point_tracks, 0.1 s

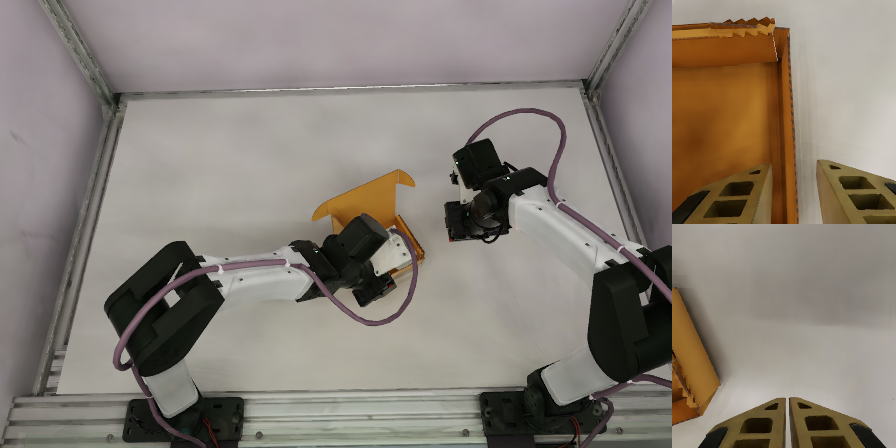R 235 9 962, -5 21 98, 99 -9 7, 0. L 89 97 963, 54 14 83, 45 79 -42, 20. Camera 943, -3 -48 -87
0: (483.5, 213.7, 0.845)
1: (456.9, 229.1, 0.961)
2: (467.3, 228.2, 0.963)
10: (350.7, 271.9, 0.863)
11: (389.2, 284.7, 0.955)
12: (378.6, 266.7, 0.972)

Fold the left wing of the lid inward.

0: (487.0, 214.1, 0.850)
1: (464.7, 236.1, 0.963)
2: (475.3, 235.5, 0.964)
10: (347.9, 275.2, 0.873)
11: (386.0, 287.8, 0.964)
12: (375.7, 270.3, 0.981)
